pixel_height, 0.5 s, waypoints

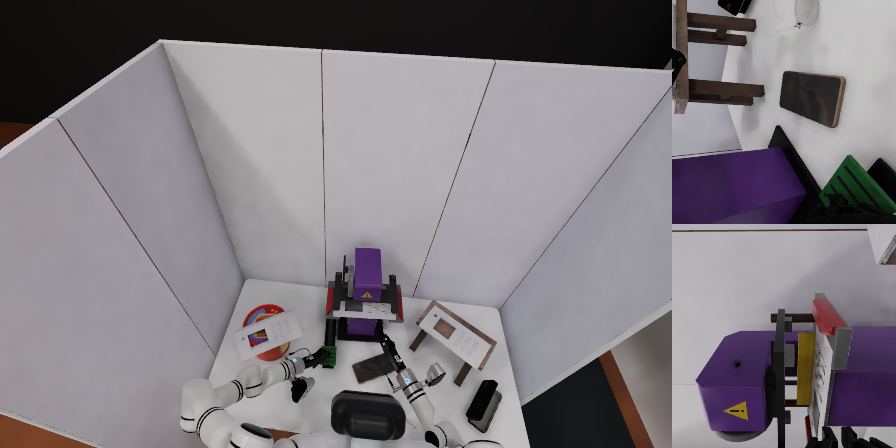R 167 1082 490, -43 0 90, 0 100 0, 12. L -14 1239 484, 70 53 48, -43 85 -30, 0. Camera 1319, 1 73 68, 100 -1 0

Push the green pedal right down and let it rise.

R381335236500500500501 L329357044500500500500
